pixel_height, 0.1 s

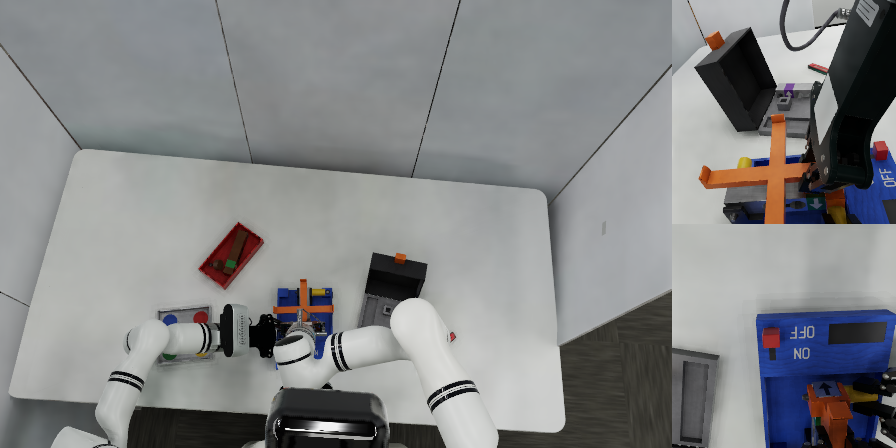R -65 1237 265, -1 92 39, -100 0 -3, 14. L -102 1267 246, 74 66 16, 2 21 -98, 15. Camera 1323, 0 93 37, 100 0 0

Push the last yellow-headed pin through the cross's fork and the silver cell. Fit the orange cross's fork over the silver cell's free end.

R304323087500501500516 L288335057500501500513
